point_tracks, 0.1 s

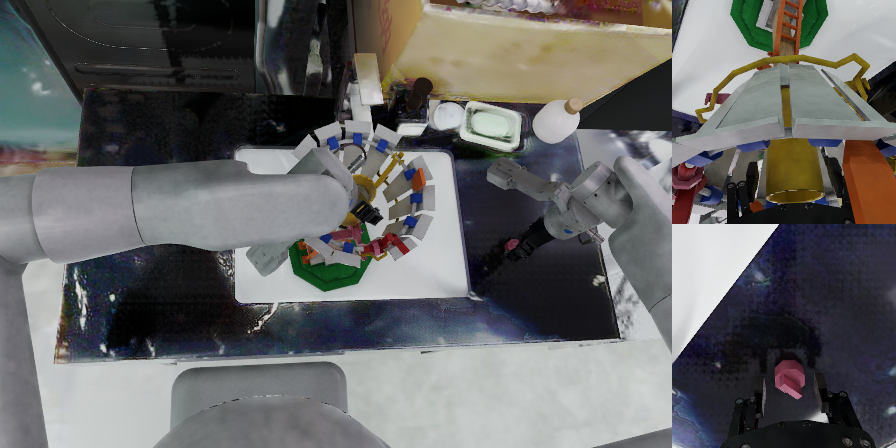R 343 38 944, -14 30 94, 67 -68 32, 46. L 31 -44 767, 23 -4 97, -66 -74 13, 67. Camera 881, 15 -30 -94
0: (554.9, 225.3, 0.831)
1: (509.6, 256.8, 0.933)
2: (529.2, 232.4, 0.954)
10: (338.0, 193.8, 0.651)
11: (337.4, 174.2, 0.773)
12: (375.5, 216.2, 0.762)

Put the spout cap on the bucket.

0: (553.1, 226.7, 0.837)
1: (508.6, 257.6, 0.940)
2: (527.6, 233.8, 0.961)
10: (339.1, 194.5, 0.658)
11: (337.9, 174.2, 0.780)
12: (376.6, 216.1, 0.769)
